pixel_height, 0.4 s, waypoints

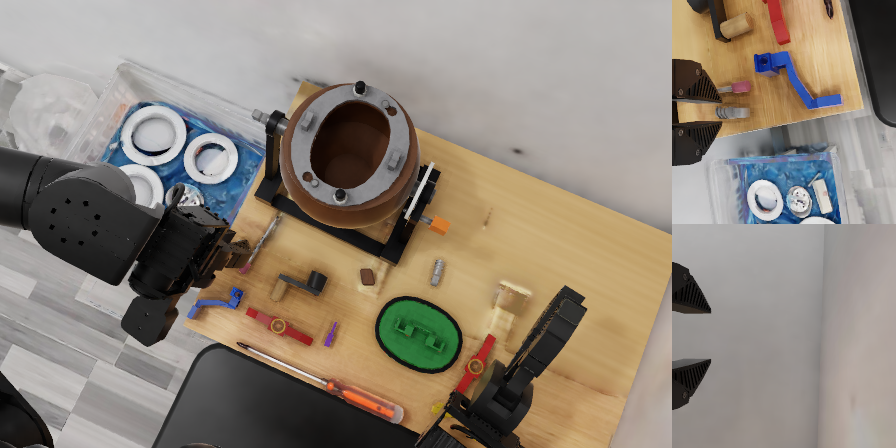R 272 684 64, 46 -50 74, 35 86 36, 44. L -150 842 165, 18 95 25, -81 0 58, 18. Camera 884, 0 97 23, 100 0 0

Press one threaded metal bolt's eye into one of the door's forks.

R571304200500500500501 L240243016500500500507
